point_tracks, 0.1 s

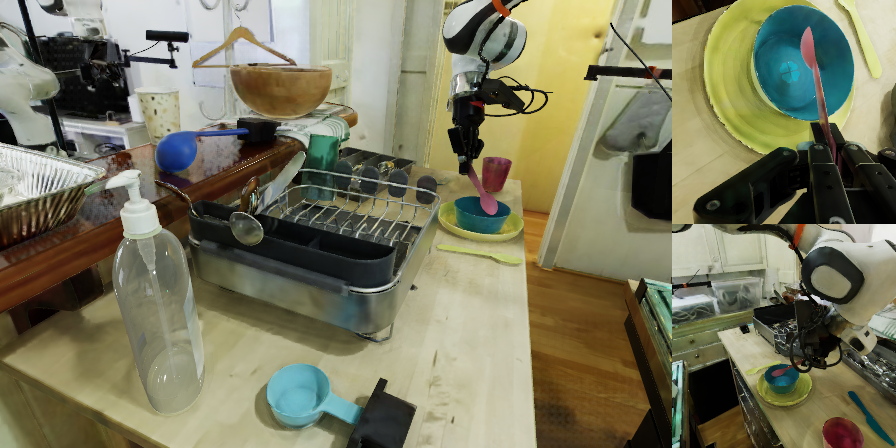R 300 -128 862, -8 99 -12, -73 -14 -67, 4. Camera 378, 2 -89 -45
0: (467.5, 119.4, 0.876)
1: (467.9, 170.2, 0.870)
2: (462.7, 167.6, 0.854)

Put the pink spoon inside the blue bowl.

0: (464.2, 127.4, 0.890)
1: (464.1, 177.2, 0.882)
2: (459.8, 175.3, 0.869)
